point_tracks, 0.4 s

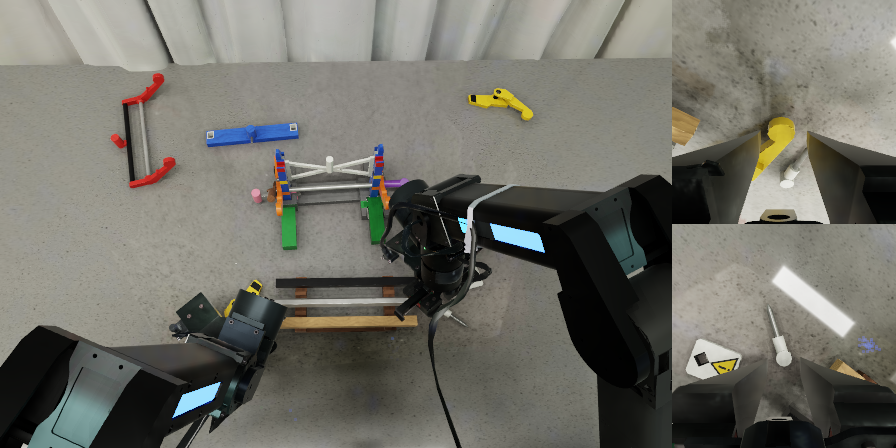R 164 123 739, 15 57 81, -78 57 -26, 29. L -152 192 709, -21 14 97, -75 62 -25, 34. Camera 761, 0 -38 -93
0: (443.0, 264.0, 0.642)
1: (451.6, 292.9, 0.745)
2: (429.2, 311.8, 0.732)
10: (235.2, 363.0, 0.593)
11: (220.8, 363.7, 0.703)
12: (249.3, 339.3, 0.716)

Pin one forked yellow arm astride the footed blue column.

0: (441.8, 268.1, 0.656)
1: (450.1, 296.4, 0.758)
2: (429.3, 313.8, 0.747)
10: (236.6, 362.8, 0.605)
11: (223.4, 362.5, 0.715)
12: (249.5, 340.4, 0.728)
